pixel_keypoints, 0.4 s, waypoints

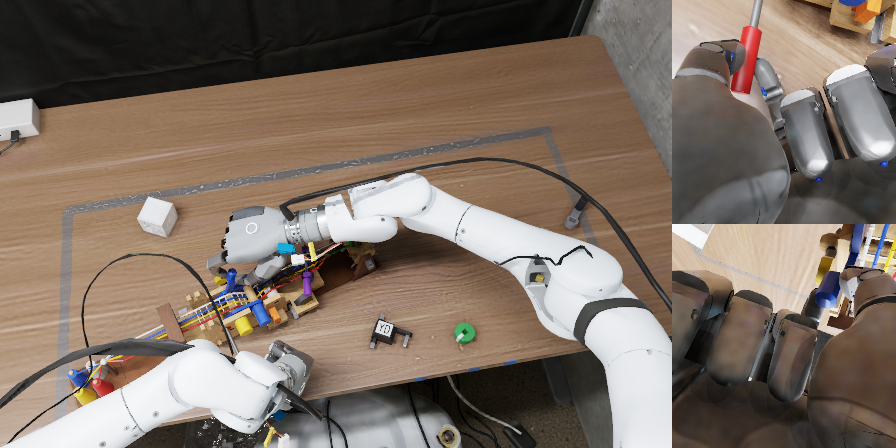R -181 92 1088, -36 47 81, 89 43 14, 15, tips -58 -151 230, -56 -173 230, -30 -145 134, -9 -147 131, 10 -153 122. L -151 251 1072, -65 -21 73, 75 -1 66, 10, tips -56 159 220, -57 178 222, -30 153 127, -9 155 123, 10 161 115. Camera 1131, 0 -47 -88

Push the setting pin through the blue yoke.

R430527519397573507406582506t500500500i500500500m500500500r500500500 L453764500417719497406722503t500500500r500500500
